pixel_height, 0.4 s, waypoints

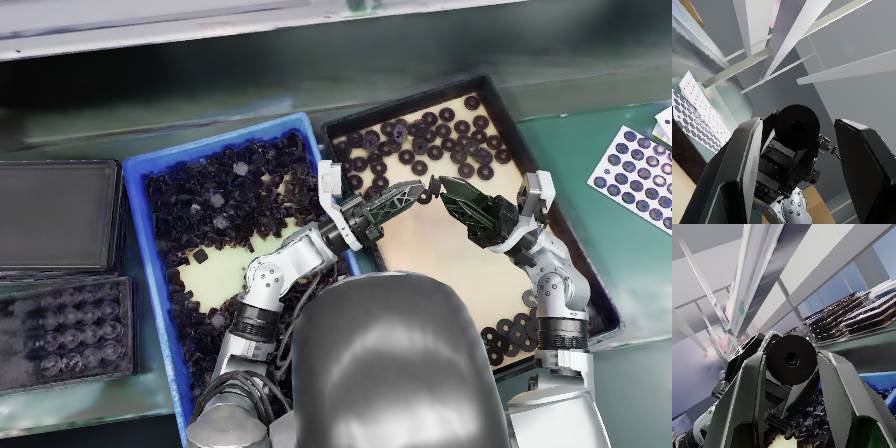R 143 560 248, -82 -43 39, 14 50 85, 27. L 103 558 251, 84 -34 42, -9 -85 -51, 41. Camera 756, 1 94 34, 100 -1 0

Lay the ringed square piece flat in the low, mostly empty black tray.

R447191196500500500473 L423189197500500500501
